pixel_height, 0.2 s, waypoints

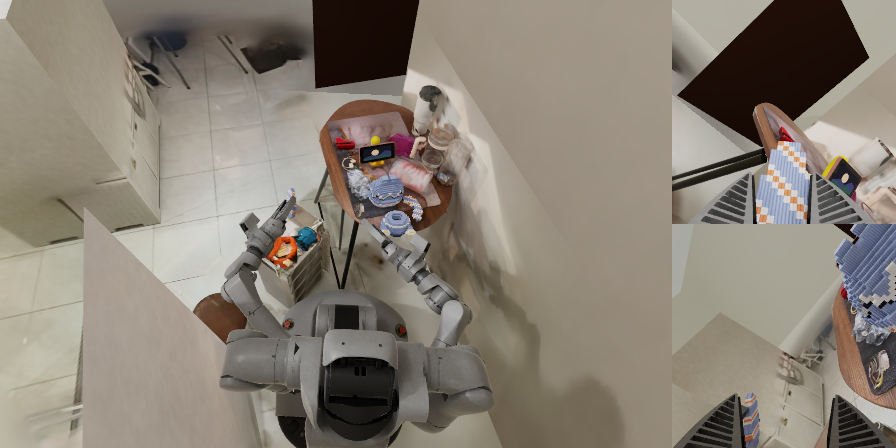R 136 1068 639, -59 11 80, 48 84 24, 70. L -151 1102 758, 38 12 92, 64 -75 -16, 41. Camera 1194, 2 86 52, 100 -2 0

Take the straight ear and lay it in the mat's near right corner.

R364224123491496514499 L295200100494500484459
